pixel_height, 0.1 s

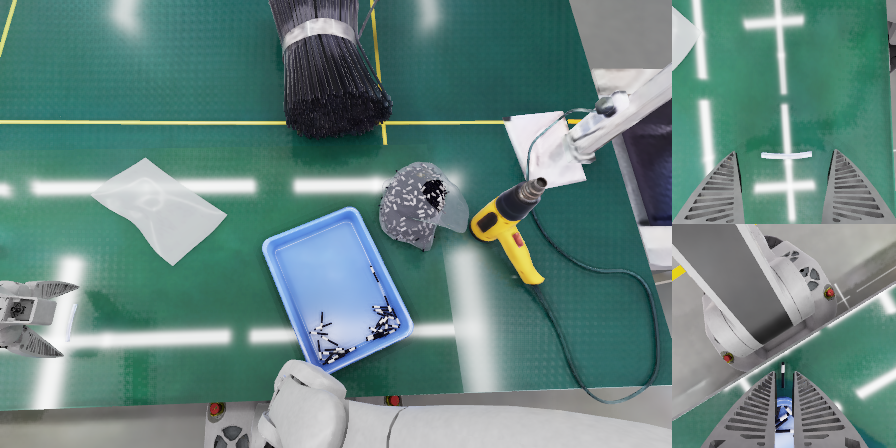R -17 794 -61, 0 100 -1, -87 0 50, 21. L -499 800 61, 7 100 0, -1 0 -100, 119. Camera 834, 5 95 32, 100 -5 0

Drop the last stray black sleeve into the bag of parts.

R308385034500500500501 L065322025499501501501
